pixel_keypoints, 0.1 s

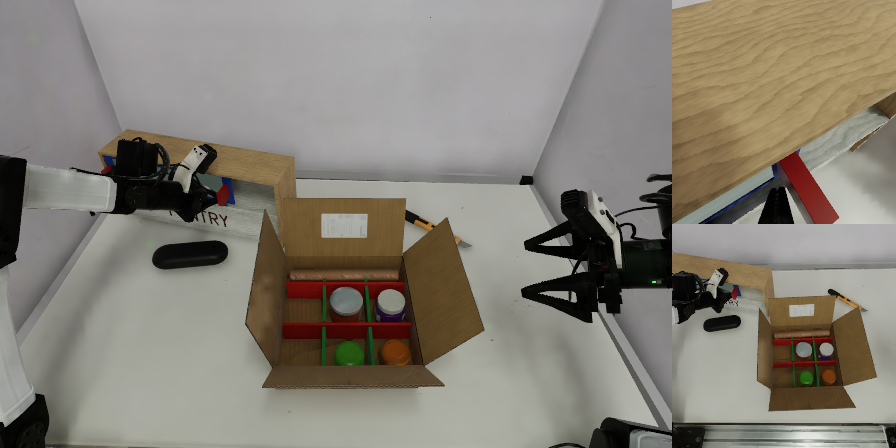R 261 57 546, -86 8 51, -35 63 -70, 85. L -253 -55 878, 61 0 79, 69 48 -54, 0. Camera 678, 2 -74 -67

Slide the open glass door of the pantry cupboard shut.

R808560500697524502695611497 L341460475396465478391459478
